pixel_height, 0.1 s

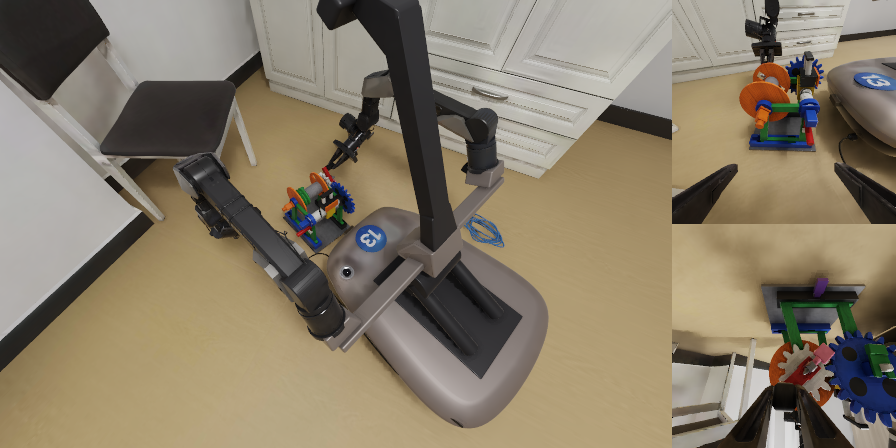R -10 847 819, -69 43 -59, 65 0 -76, 20. L -229 819 509, 51 71 49, 69 1 -72, 95. Camera 1061, 0 85 53, 100 0 0

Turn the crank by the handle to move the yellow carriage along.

R333164220500500501480 L268226241
